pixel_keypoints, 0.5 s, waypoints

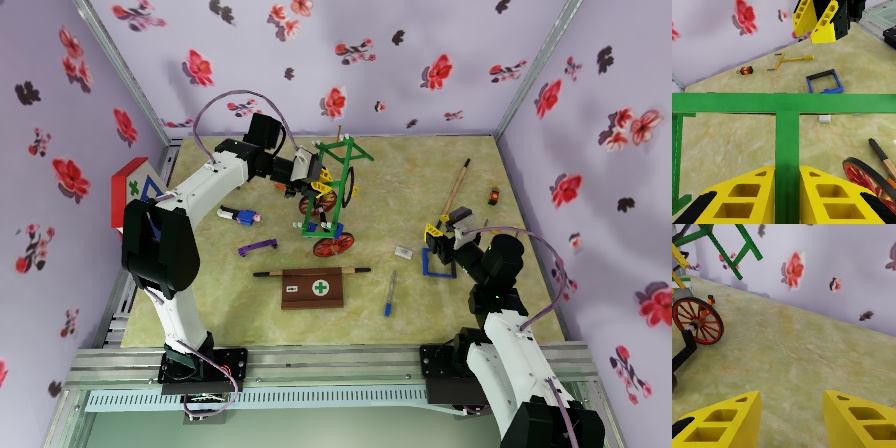R 239 0 777, -46 -65 61, 87 -47 15, 36. L -21 -92 774, 92 25 30, -19 96 -22, 12. Camera 847, 0 -50 -86

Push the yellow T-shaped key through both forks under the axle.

R654598538632552584654560568 L442419499491447499493436496
